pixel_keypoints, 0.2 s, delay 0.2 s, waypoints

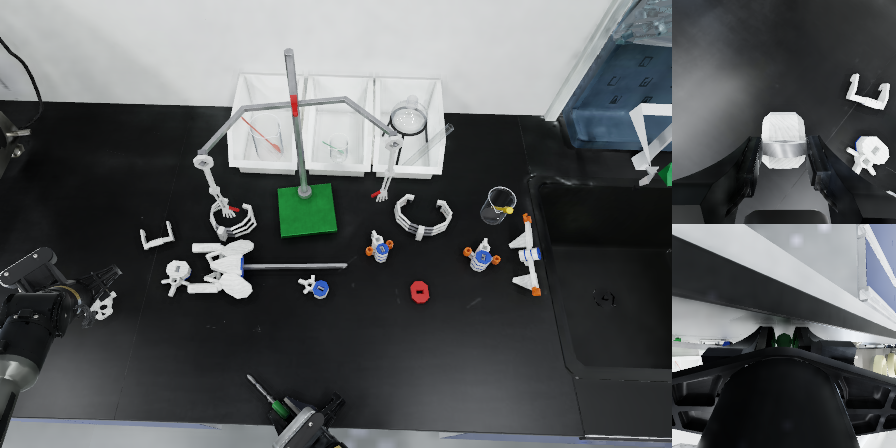R -92 326 759, -65 -30 69, -67 66 -35, 14. L -443 125 767, -28 3 96, 78 -57 24, 35. Camera 839, 0 -47 -88

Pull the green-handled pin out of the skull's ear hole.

R491847501453770499441789501 L234624529260605519249615530
